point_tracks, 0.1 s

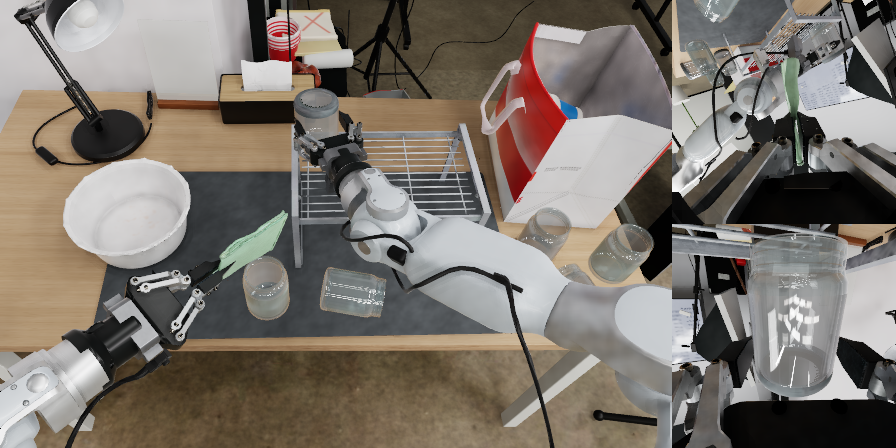R -34 -191 900, -35 -69 64, -94 25 -24, 75. L -132 48 618, 64 -49 59, -65 -76 8, 6. Camera 857, 4 -58 -81
0: (340.5, 156.9, 0.823)
1: (341.7, 110.8, 0.911)
2: (290.9, 121.7, 0.888)
10: (142.2, 322.4, 0.547)
11: (220.9, 254.9, 0.619)
12: (234.6, 271.5, 0.617)

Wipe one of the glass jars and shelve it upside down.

0: (346.2, 157.1, 0.830)
1: (338.1, 113.9, 0.914)
2: (309.0, 119.6, 0.902)
10: (144.5, 322.0, 0.545)
11: (226.5, 256.7, 0.614)
12: (236.7, 269.5, 0.613)
